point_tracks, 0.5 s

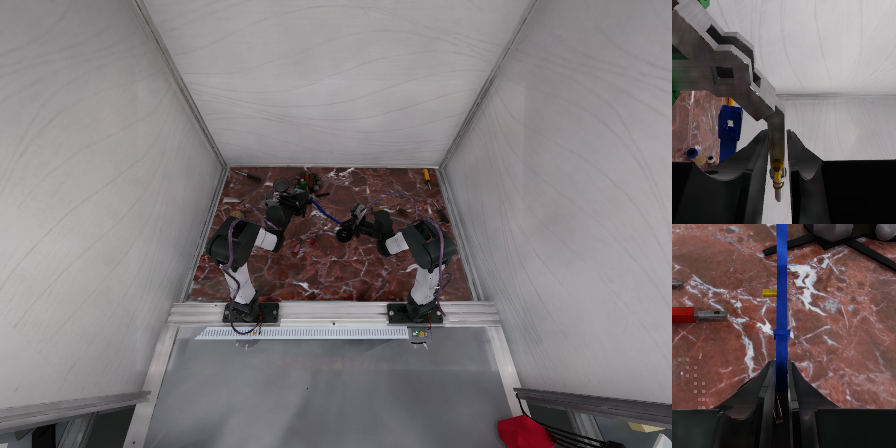R 32 0 1036, -85 -33 40, 49 -76 43, 8. L -123 -121 991, 35 -82 46, -3 -50 -87, 10. Camera 964, 1 -51 -86
0: (369.1, 233.8, 0.988)
1: (342.0, 226.6, 1.030)
2: (345.1, 221.7, 1.042)
10: (293.3, 218.1, 0.935)
11: (305.3, 192.1, 0.978)
12: (306.3, 196.6, 1.004)

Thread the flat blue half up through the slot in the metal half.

0: (367.5, 232.9, 0.991)
1: (341.0, 225.1, 1.035)
2: (343.2, 221.6, 1.044)
10: (293.4, 218.1, 0.936)
11: (305.5, 192.9, 0.982)
12: (306.2, 195.9, 0.999)
